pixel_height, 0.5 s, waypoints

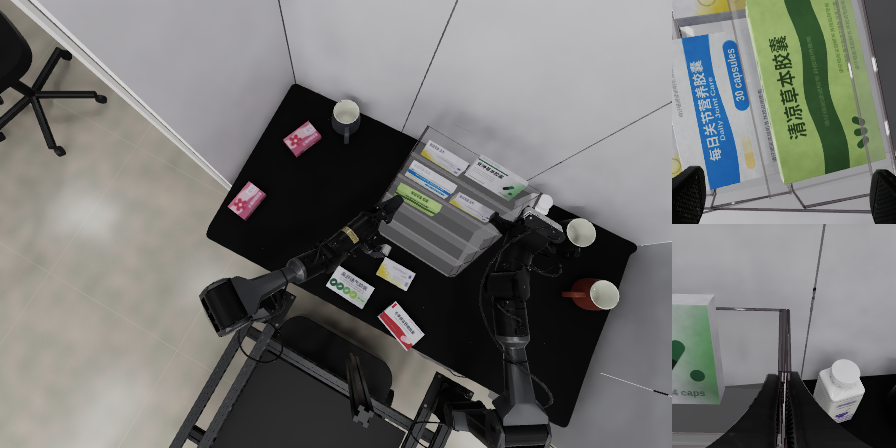R 428 751 159, 50 42 76, 84 0 -55, 2. L 137 853 201, 75 18 63, -25 97 2, 81. Camera 1065, 0 98 17, 100 0 0

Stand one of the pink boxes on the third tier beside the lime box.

R529213313500500500498 L360185202451470490510
